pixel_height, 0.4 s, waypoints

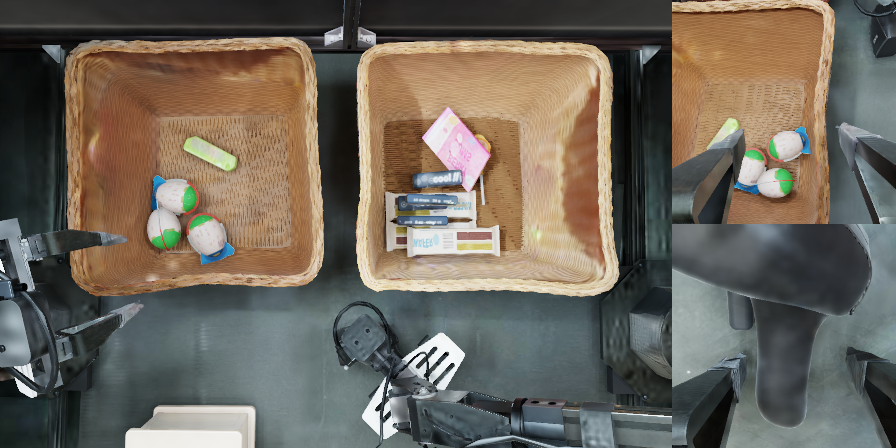R 109 780 -179, 4 100 1, 70 -3 71, 62. L -212 524 -25, 69 68 24, 19 15 -97, 59. Camera 801, 0 100 5, 100 0 0

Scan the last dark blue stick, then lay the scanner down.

R415387109500501503501 L122274276500500500501
